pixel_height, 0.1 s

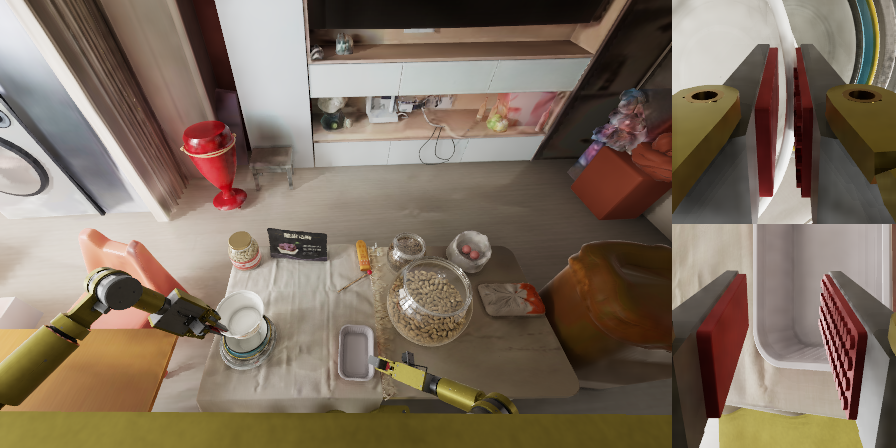R 124 893 255, -56 69 45, 76 65 -5, 27. L -331 843 329, 40 91 8, -63 34 -70, 5. Base. Camera 1022, 0 75 66, 100 0 0

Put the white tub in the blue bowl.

L220336179500505499495 B500500501
